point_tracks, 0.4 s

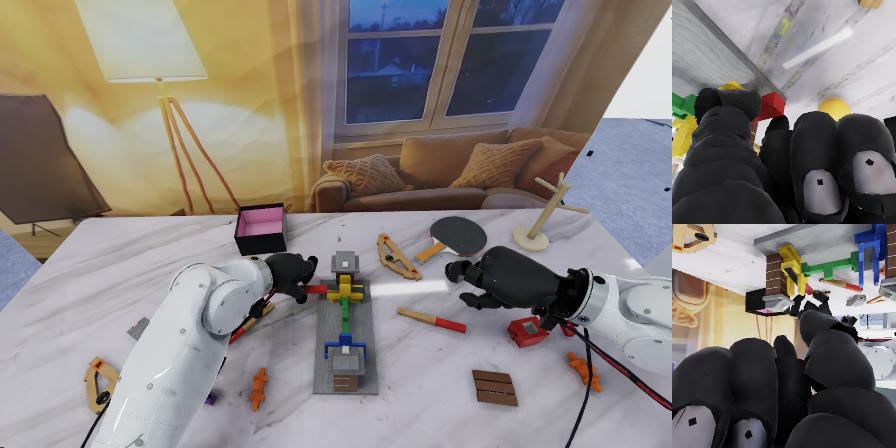R 208 108 494, -60 50 62, 38 86 -33, 18, tips -52 -116 189, -42 -142 197, -50 -116 104, -25 -109 113, -14 -106 107. L -67 139 646, 52 63 58, 0 -68 73, 19, tips -17 124 206, -6 138 204, -23 116 122, -2 109 119, 11 106 112. Camera 619, -2 -72 -69
0: (530.1, 257.3, 0.419)
1: (452.6, 277.4, 0.500)
2: (464.3, 298.4, 0.487)
3: (-0.052, -0.116, 0.189)
4: (-0.042, -0.142, 0.197)
5: (-0.050, -0.116, 0.104)
6: (-0.025, -0.109, 0.113)
7: (-0.014, -0.106, 0.107)
10: (271.2, 256.0, 0.576)
11: (306.6, 279.3, 0.661)
12: (305.3, 293.9, 0.632)
13: (-0.017, 0.124, 0.206)
14: (-0.006, 0.138, 0.204)
15: (-0.023, 0.116, 0.122)
16: (-0.002, 0.109, 0.119)
17: (0.011, 0.106, 0.112)

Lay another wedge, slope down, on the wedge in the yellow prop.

0: (530.2, 257.3, 0.419)
1: (452.4, 276.9, 0.500)
2: (464.7, 299.0, 0.487)
3: (-0.052, -0.117, 0.188)
4: (-0.041, -0.141, 0.197)
10: (258.2, 247.7, 0.557)
11: (296.5, 272.1, 0.642)
12: (294.5, 288.2, 0.611)
14: (-0.006, 0.138, 0.203)
17: (0.011, 0.106, 0.111)
